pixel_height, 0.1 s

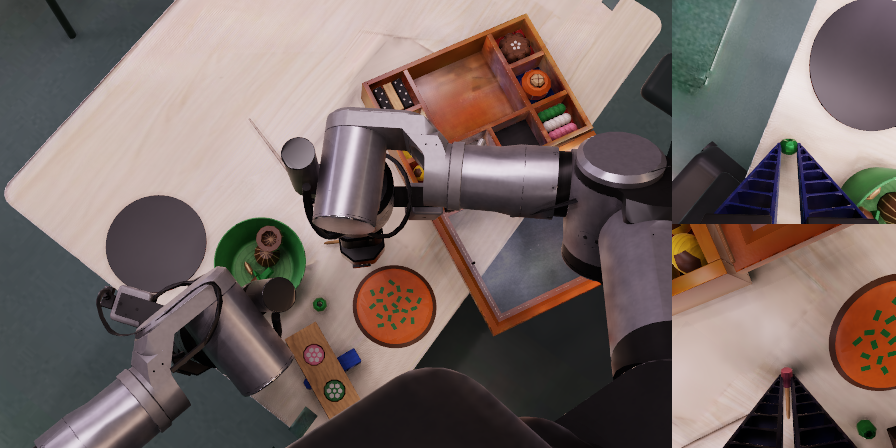R 33 1092 284, 13 99 2, 12 1 -99, 10. L -190 1087 168, -35 92 18, 27 -9 96, 17. Camera 1105, 0 96 27, 100 0 0

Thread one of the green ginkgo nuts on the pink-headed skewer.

R360238013500500500490 L192322019500500500483
